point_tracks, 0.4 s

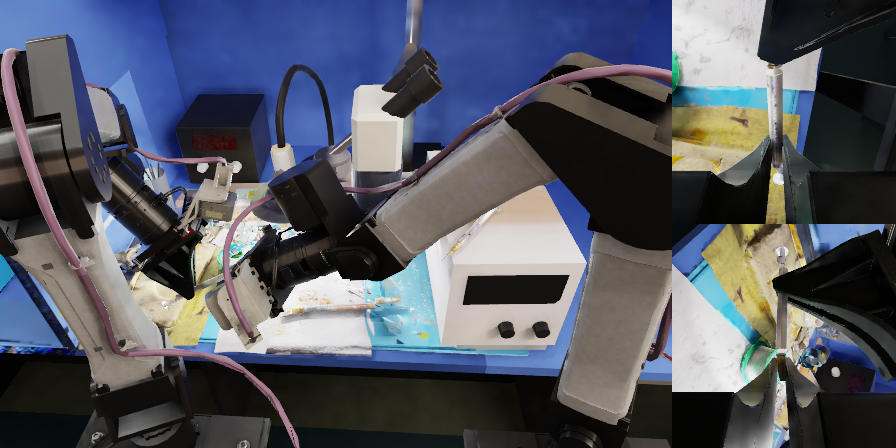R -138 67 644, -85 33 42, -46 -85 -27, 6. L -204 88 662, 59 69 42, 7 47 -88, 8. Camera 557, -4 -77 -63
0: (307.1, 246.0, 0.594)
1: (239.7, 280.9, 0.648)
2: (229.8, 265.2, 0.641)
10: (123.9, 228.1, 0.612)
11: (188.5, 293.0, 0.650)
12: (192.4, 281.4, 0.674)

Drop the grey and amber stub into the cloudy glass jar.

0: (332.4, 236.0, 0.588)
1: (261.3, 269.0, 0.642)
2: (254.0, 256.7, 0.637)
10: (105.9, 234.0, 0.615)
11: (167.3, 298.7, 0.661)
12: (170.2, 290.0, 0.678)
